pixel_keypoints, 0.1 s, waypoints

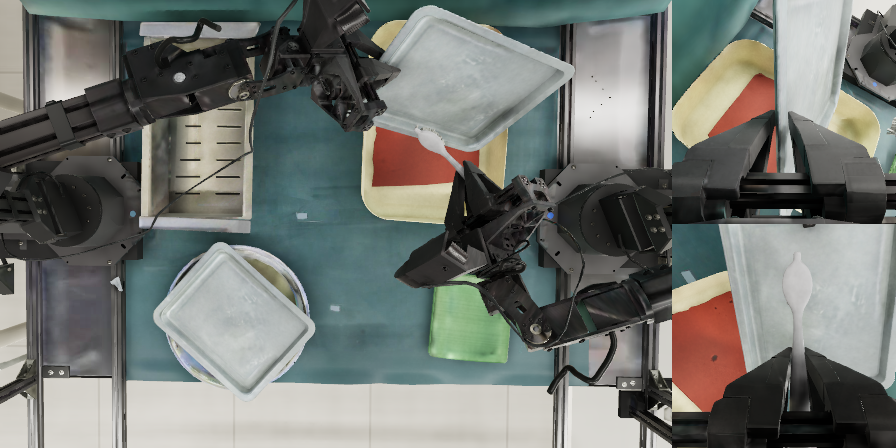R 156 -66 550, -26 -86 43, 49 -50 -71, 6. L 69 -198 556, 82 -21 53, 39 89 -25, 7. Camera 859, -1 2 -100

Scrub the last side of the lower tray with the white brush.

R665499514620363432635351444 L474269501557275502551256500
